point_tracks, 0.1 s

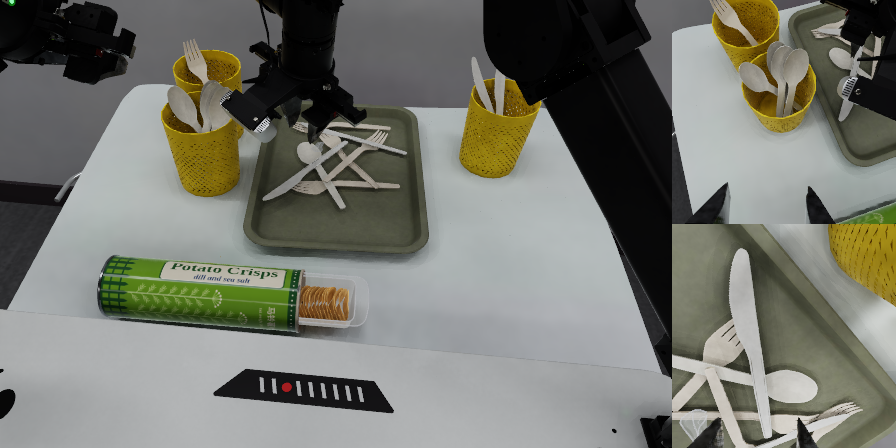R -41 -122 684, -10 59 80, -71 -61 36, 35. L -214 -147 485, 23 5 97, 93 30 -23, 35. Camera 507, 3 -68 -73
0: (309.1, 48.3, 0.588)
1: (318.6, 140.3, 0.675)
2: (288.9, 116.8, 0.694)
10: (-15.3, 1.4, 0.368)
11: (125.0, 67.8, 0.478)
12: (75.0, 54.2, 0.491)

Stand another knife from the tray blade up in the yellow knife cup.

0: (304.1, 51.6, 0.589)
1: (317.2, 145.1, 0.672)
2: (284.7, 123.7, 0.692)
10: (-15.4, 1.1, 0.368)
11: (125.4, 67.8, 0.478)
12: (74.6, 54.0, 0.491)
